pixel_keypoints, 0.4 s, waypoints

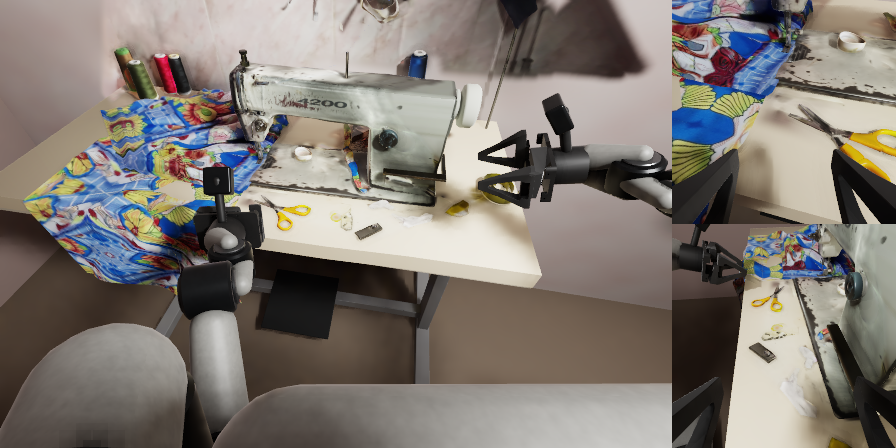R 249 -90 552, -92 0 39, 28 -69 67, 81. L -182 -26 626, -5 -43 90, 100 -4 4, 58. Base. Camera 494, 0 -70 -72

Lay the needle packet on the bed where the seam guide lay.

R716456562632466643654431603 L388525500427478500382481500 B500500500
